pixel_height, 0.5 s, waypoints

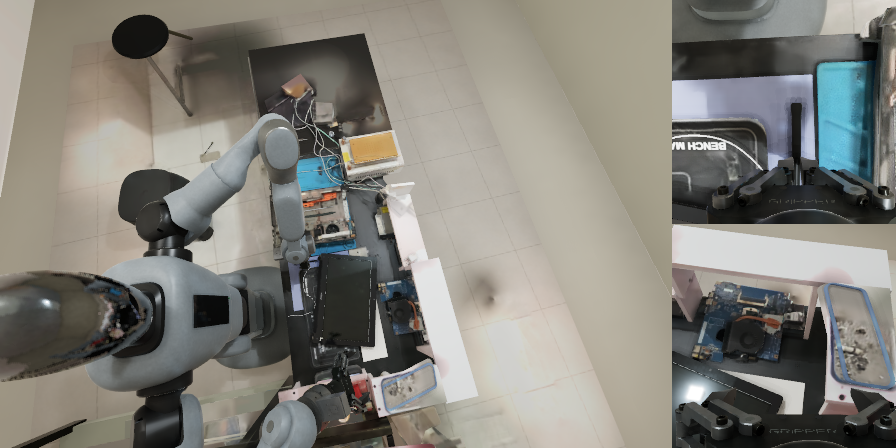R 71 860 -160, 55 81 18, 31 -1 -95, 102. L -126 1166 195, 1 100 0, -14 0 99, 7. Camera 1165, 0 96 29, 100 0 0

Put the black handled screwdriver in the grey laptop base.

L302262000500501500493
